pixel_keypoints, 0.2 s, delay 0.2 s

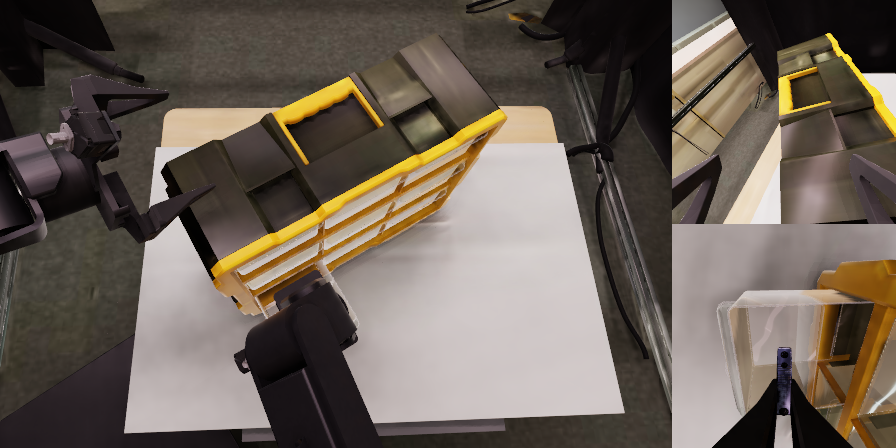R -34 131 634, -10 18 98, -51 -85 11, 10. L -156 -80 448, 74 -39 54, 45 89 3, 99. Camera 776, 4 -33 -94

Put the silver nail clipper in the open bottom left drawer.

R478641614477648594470632592
